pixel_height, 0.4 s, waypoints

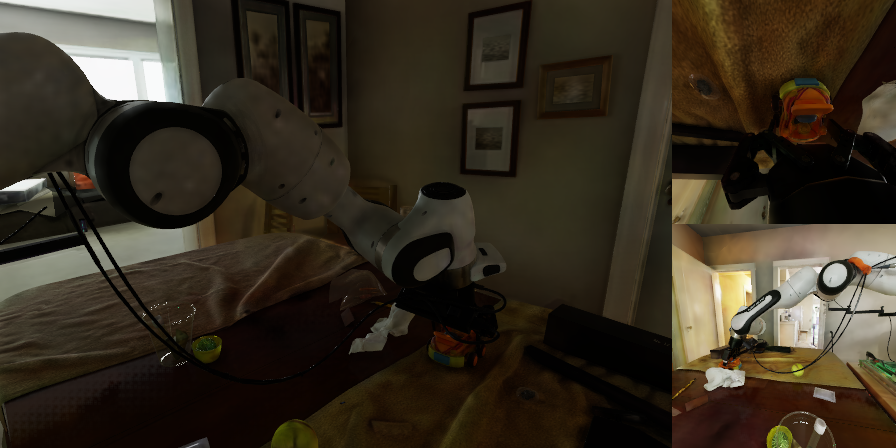R 248 433 705, 23 93 29, -77 -1 64, 89. Camera 480, 0 27 96, 100 -1 0

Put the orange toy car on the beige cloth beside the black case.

R457310110499500500499
